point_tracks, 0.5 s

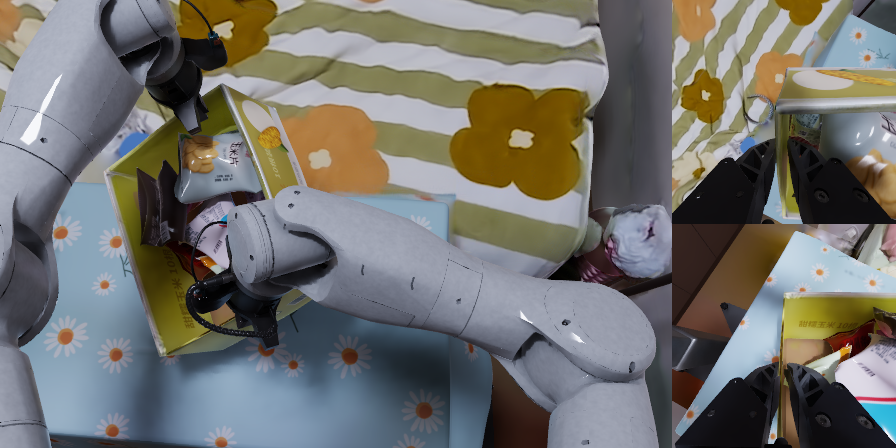R -125 117 856, -32 43 85, -35 -88 31, 8. L -198 -164 929, 14 24 96, 37 89 -27, 9. Camera 1037, 0 -34 -94
0: (261.6, 280.0, 0.754)
1: (245.2, 321.4, 0.851)
2: (238.8, 302.0, 0.860)
10: (167.0, 72.6, 0.814)
11: (202.5, 119.5, 0.925)
12: (196.2, 102.6, 0.933)

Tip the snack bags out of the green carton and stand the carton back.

0: (333.1, 232.5, 0.762)
1: (326.4, 274.5, 0.867)
2: (317.8, 263.0, 0.872)
10: (175.3, 63.0, 0.809)
11: (220.0, 94.9, 0.923)
12: (212.1, 85.0, 0.927)
